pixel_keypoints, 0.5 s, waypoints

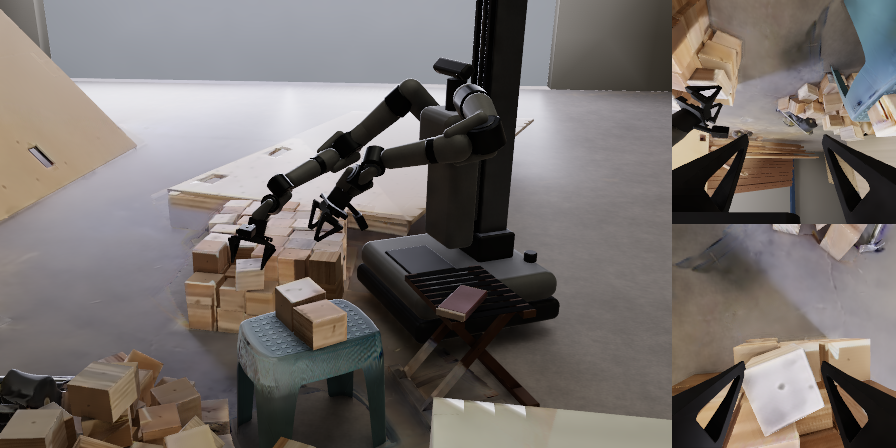R -265 116 2050, -24 97 -6, -96 -22 17, 90. L -55 19 1815, -59 79 16, 21 34 -92, 89. Camera 1050, 0 -94 -34

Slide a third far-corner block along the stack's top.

R420497506427560511393546509 L506457500483523498476499502
